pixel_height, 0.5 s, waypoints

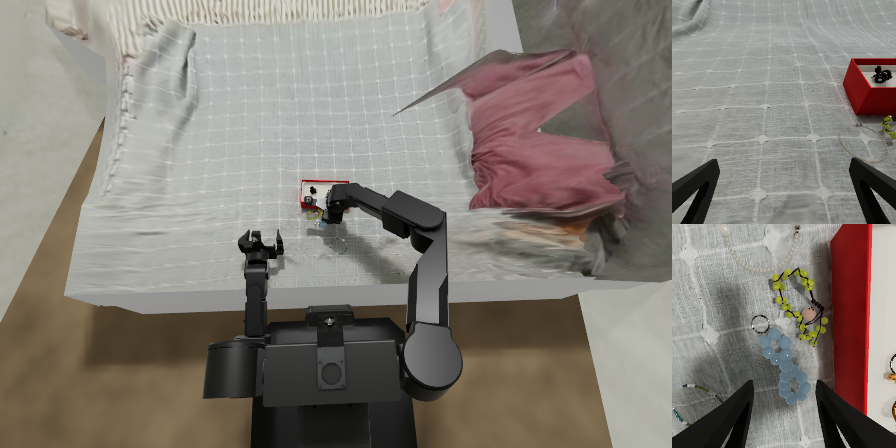R -9 1185 517, -18 98 2, 14 0 99, 48. L -239 1160 442, -2 34 94, 100 0 2, 99. Camera 1235, 1 93 38, 100 -1 0

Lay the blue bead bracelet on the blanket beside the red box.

R330217036501489499494 L263233074500500500499
